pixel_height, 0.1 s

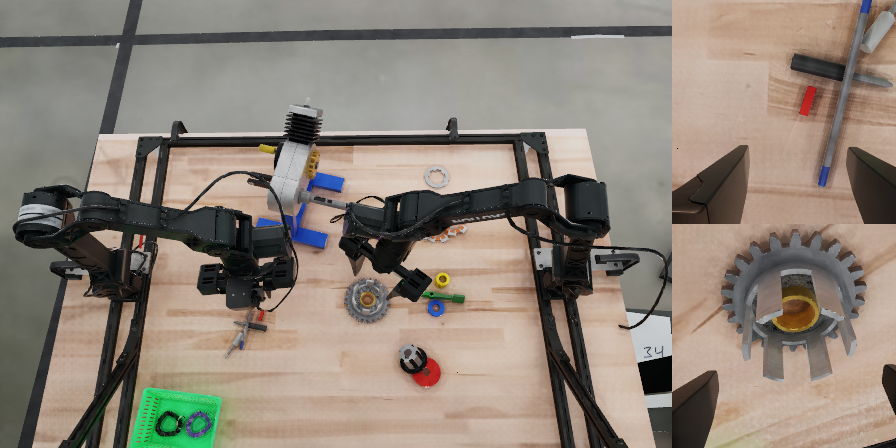R 49 967 263, -27 90 -33, 78 0 -63, 76. L -188 974 247, 11 96 -27, -99 9 -6, 45. Camera 1053, -2 92 38, 100 3 0

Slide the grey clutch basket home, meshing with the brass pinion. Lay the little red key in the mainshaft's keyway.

R373284086500500500499 L259303060499533509497
